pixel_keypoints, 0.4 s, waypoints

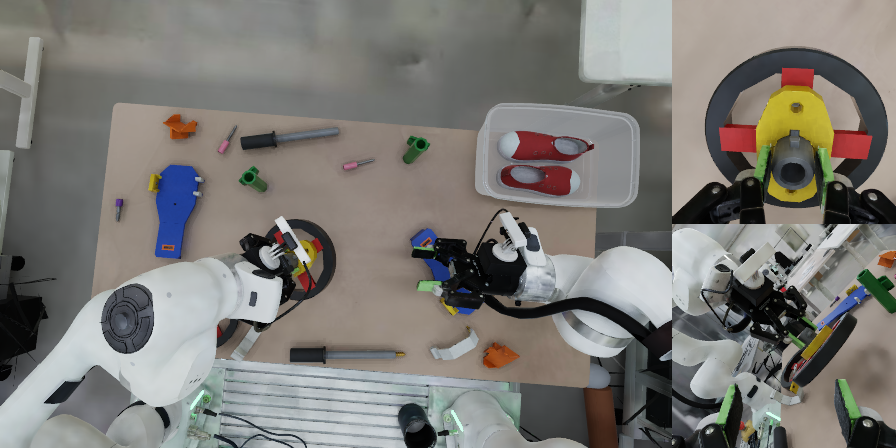R 146 79 605, -100 -8 0, 5 -67 74, 72. L -98 76 667, 35 -4 93, 51 85 -16, 35. Camera 819, 0 -5 -100

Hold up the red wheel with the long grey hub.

R634571501570592505566537498 L409573511467565469464550463
